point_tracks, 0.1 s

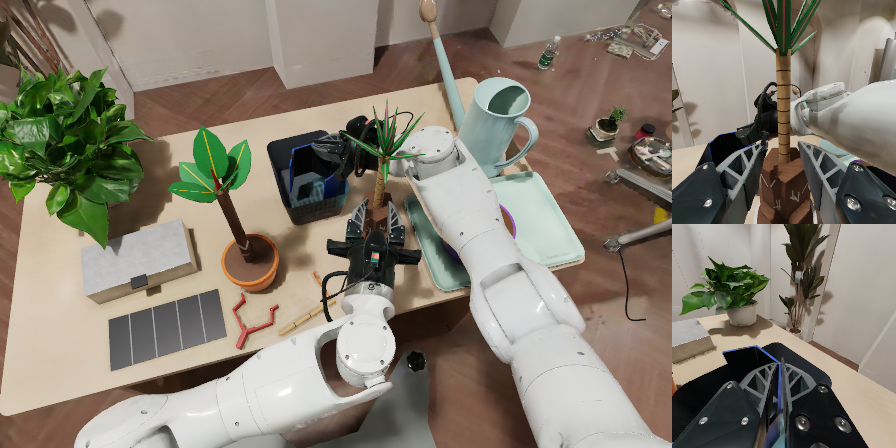R -34 -161 864, -85 -19 49, 43 -79 44, 3. L 70 -27 707, 14 -82 56, 99 13 -7, 35. Camera 817, 0 -49 -87
0: (370.9, 152.9, 0.806)
1: (317.2, 150.8, 0.859)
2: (322.0, 143.1, 0.869)
10: (370.2, 270.2, 0.640)
11: (393.3, 210.3, 0.705)
12: (361.1, 206.3, 0.709)

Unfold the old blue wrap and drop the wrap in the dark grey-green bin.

0: (369.6, 160.4, 0.822)
1: (317.7, 157.1, 0.878)
2: (322.0, 150.4, 0.886)
10: (367.0, 291.3, 0.627)
11: (392.8, 228.7, 0.692)
12: (357.1, 223.9, 0.696)
